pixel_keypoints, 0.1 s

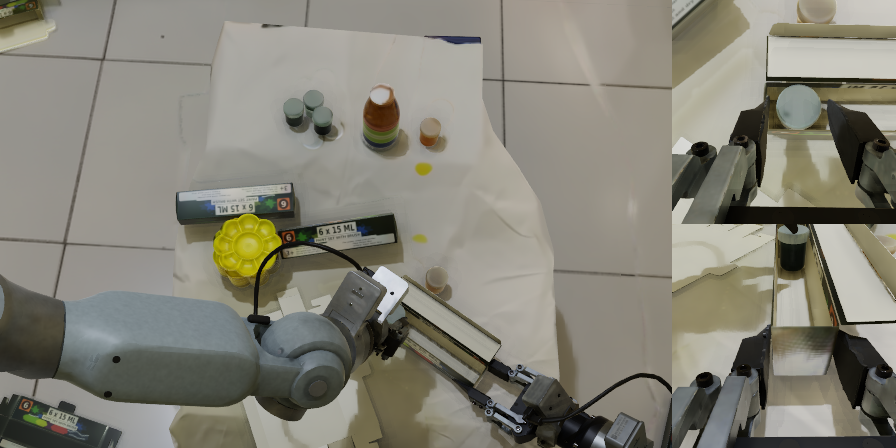R 177 198 1160, -76 -38 53, 60 -72 34, 36. L 75 119 1160, 36 -7 93, 79 55 -27, 36. Camera 1113, 0 -41 -91

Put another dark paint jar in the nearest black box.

R710787500620743501641698499 L519610478568607479536573479
